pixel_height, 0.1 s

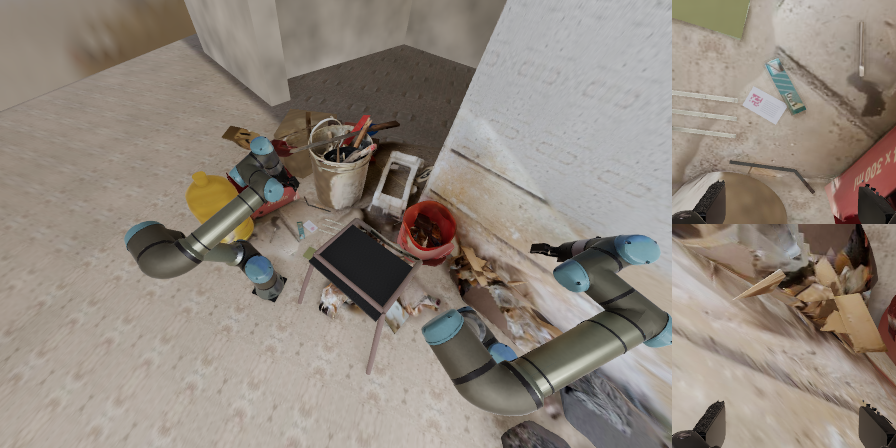R 780 749 412, 16 88 44, -93 -1 37, 88. L -242 793 808, 12 96 25, -96 5 26, 88. Camera 1163, 0 80 60, 100 0 0

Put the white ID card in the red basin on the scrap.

L296201313474488510500
